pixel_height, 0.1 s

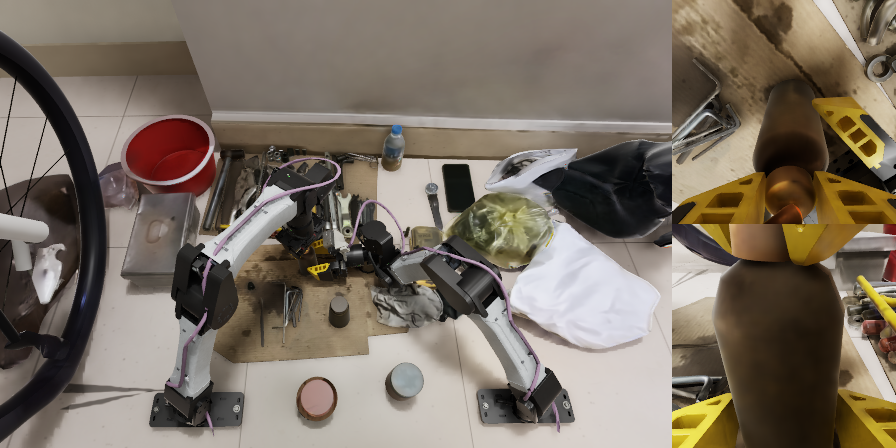R -74 941 446, -99 10 -7, -7 0 100, 47. L -87 864 444, 0 100 0, 63 1 78, 25. Camera 994, -1 86 51, 100 1 0

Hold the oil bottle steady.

R312260053500500500495 L304250120498501501497
